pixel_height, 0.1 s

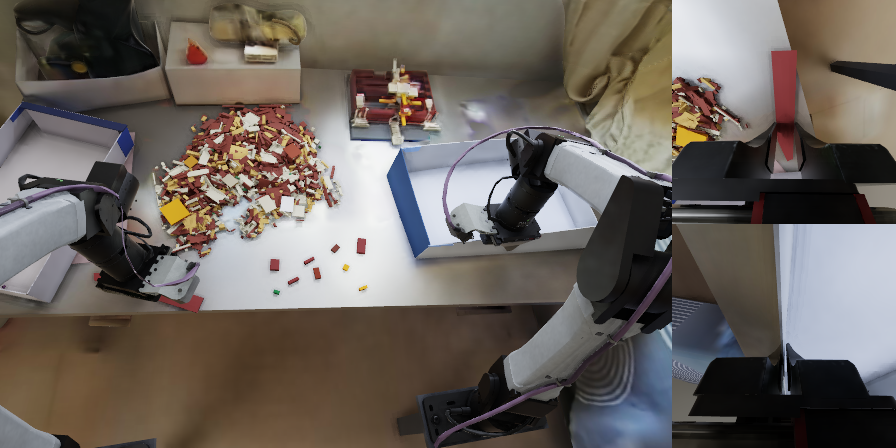R 424 692 348, 2 99 -14, -16 15 98, 4. L -237 710 242, 32 94 -11, -29 -1 -96, 27. Camera 726, 11 88 47, 99 -12 0

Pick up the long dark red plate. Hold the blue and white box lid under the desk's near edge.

R517238077500500500496 L142282036501499499473
